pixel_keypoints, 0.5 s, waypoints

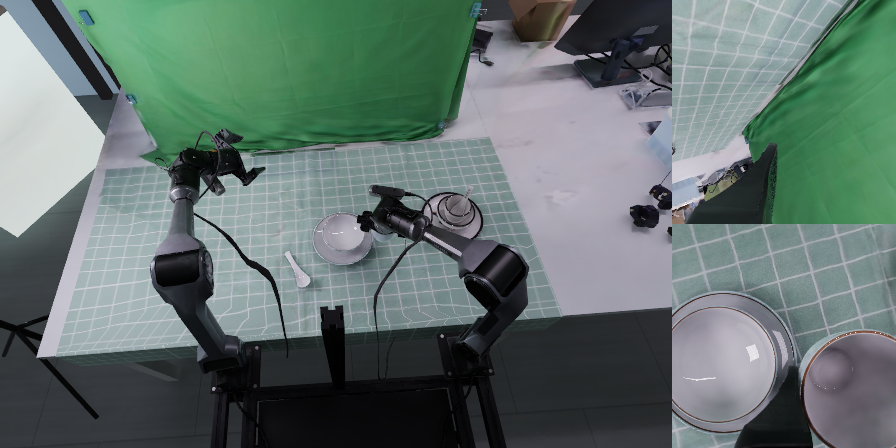R 132 8 1034, 9 15 98, 98 16 -12, 71. L -235 -186 1021, 43 -27 86, -58 -81 3, 98. Camera 1022, -2 -50 -86

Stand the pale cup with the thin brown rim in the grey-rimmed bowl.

R508472487499482487524488490 L383406500400370500427426500
